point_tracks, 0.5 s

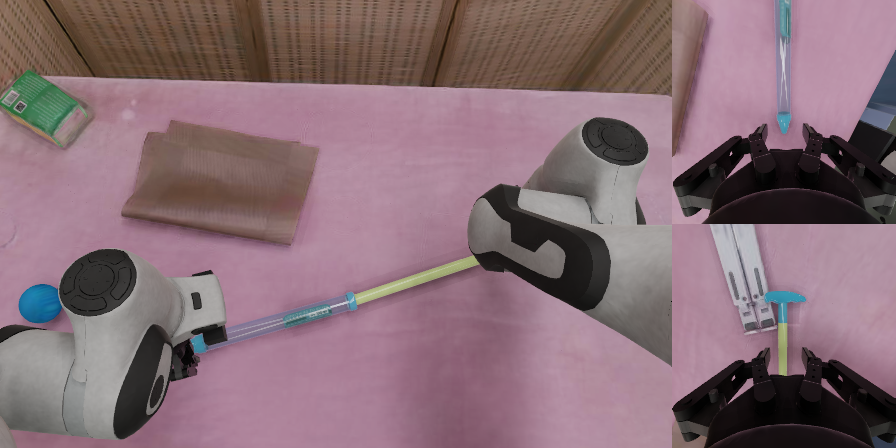R 291 34 837, -1 38 93, 33 88 -35, 50. L -227 178 771, -2 38 92, 27 89 -36, 56. Camera 863, 2 -37 -93
0: (539.1, 216.1, 0.726)
1: (501.8, 225.9, 0.849)
2: (520.7, 263.1, 0.825)
10: (164.4, 324.5, 0.660)
11: (191.8, 364.4, 0.758)
12: (183.6, 316.2, 0.785)

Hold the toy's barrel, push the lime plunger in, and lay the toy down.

0: (527.2, 227.1, 0.774)
1: (494.0, 236.3, 0.896)
2: (509.6, 268.2, 0.875)
10: (174.6, 331.3, 0.708)
11: (199.1, 366.9, 0.806)
12: (191.2, 322.9, 0.832)
